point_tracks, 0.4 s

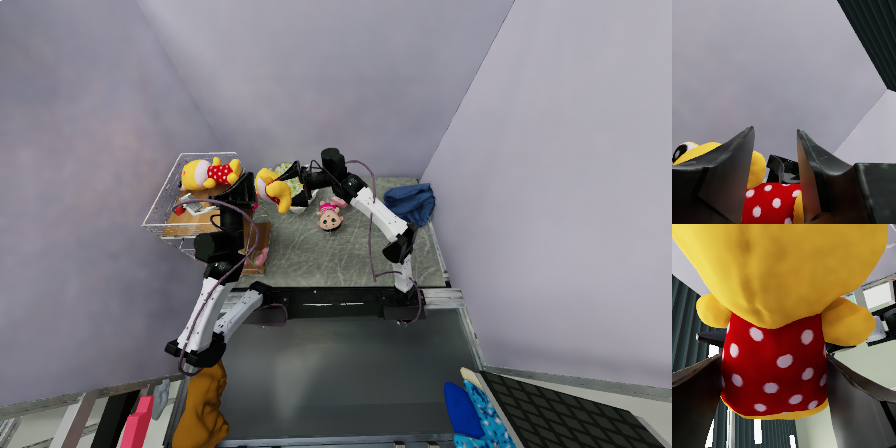R -170 -101 629, -98 21 -6, 14 82 55, 76. L -251 -128 553, 0 -100 -6, 66 5 -75, 36. Camera 971, 1 -52 -86
0: (319.3, 184.1, 0.636)
1: (277.2, 177.3, 0.602)
2: (286.1, 205.1, 0.655)
10: (246.2, 221.0, 0.560)
11: (248.5, 176.2, 0.531)
12: (241.9, 178.8, 0.574)

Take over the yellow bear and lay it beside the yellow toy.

0: (322.0, 181.6, 0.626)
1: (281.2, 180.9, 0.598)
2: (286.1, 197.1, 0.630)
10: (248.1, 220.7, 0.564)
11: (251.8, 176.5, 0.537)
12: (245.2, 178.9, 0.580)
